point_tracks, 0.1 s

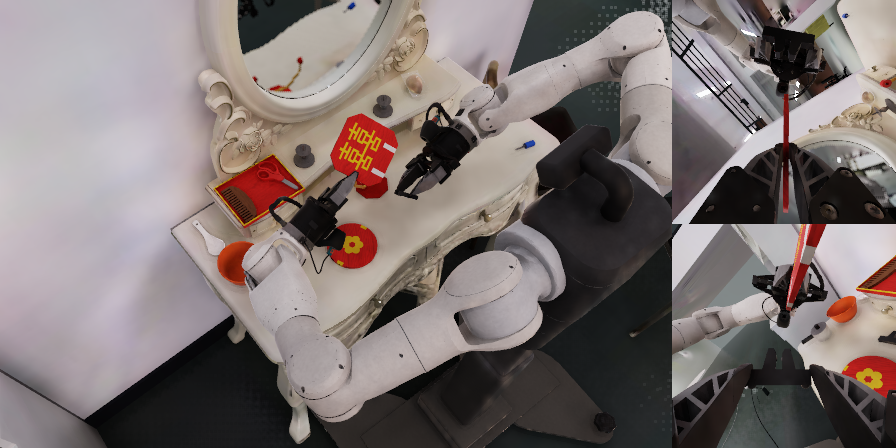R 158 -69 1205, -70 69 -18, -39 -16 91, 59. L 32 -99 1166, 65 -74 15, -27 -4 96, 5. Camera 1357, 0 -52 -85
0: (448.0, 153.5, 1.226)
1: (420.3, 193.5, 1.169)
2: (401.3, 189.4, 1.241)
10: (312.9, 219.0, 1.148)
11: (349.7, 176.1, 1.178)
12: (353.2, 175.6, 1.154)

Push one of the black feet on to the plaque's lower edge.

0: (451.2, 152.7, 1.208)
1: (413.4, 186.2, 1.166)
2: (405.4, 185.9, 1.202)
10: (312.7, 218.9, 1.148)
11: (349.9, 175.9, 1.175)
12: (352.8, 175.5, 1.156)
